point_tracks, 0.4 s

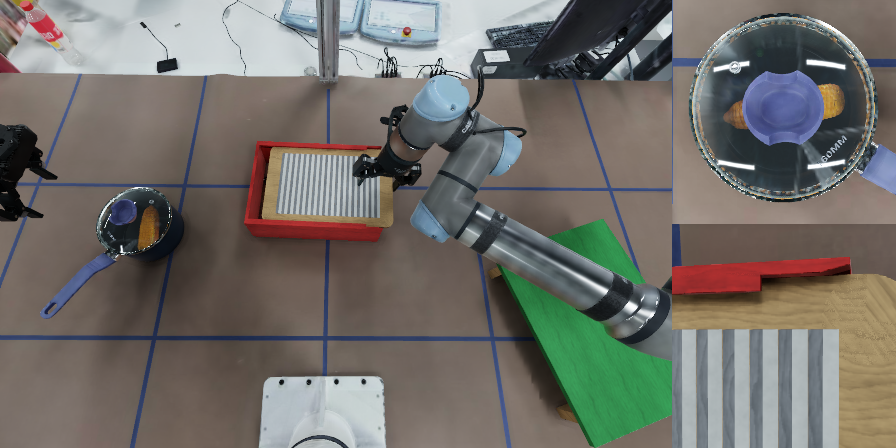R 99 -96 783, -24 34 91, 97 13 21, 87. L -558 -53 602, -1 36 93, 0 93 -36, 76. Camera 788, 1 -36 -93
0: (395.8, 159.8, 0.674)
1: (355.3, 182.0, 0.772)
2: (396.0, 188.5, 0.794)
10: (-22.0, 161.9, 0.490)
11: (35.2, 219.4, 0.585)
12: (51.9, 173.9, 0.620)

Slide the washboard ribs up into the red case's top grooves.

0: (388.6, 159.8, 0.674)
1: (348.9, 181.9, 0.772)
2: (390.0, 188.5, 0.794)
10: (-21.9, 162.0, 0.490)
11: (35.2, 219.5, 0.585)
12: (52.0, 173.9, 0.620)
